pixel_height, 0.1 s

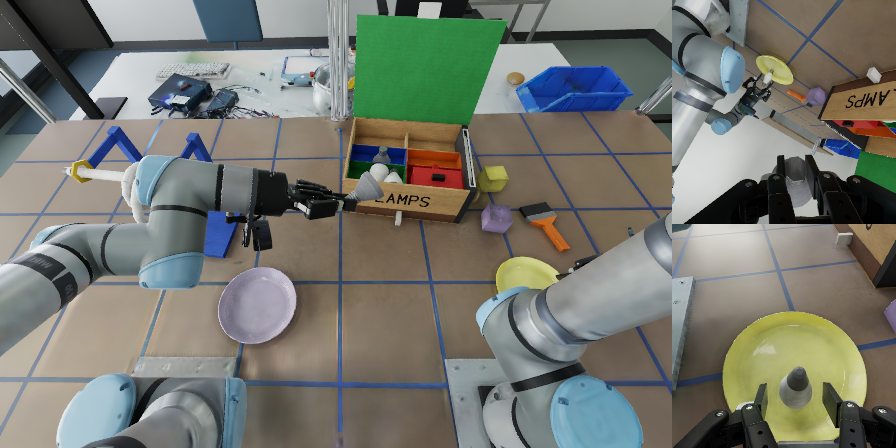R 533 694 264, -66 74 14, 21 0 98, 58. L 9 424 328, 93 35 12, -28 47 83, 23. Camera 750, -2 83 55, 100 2 0

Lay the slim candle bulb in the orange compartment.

R562289052500500500500 L347202326500500500477
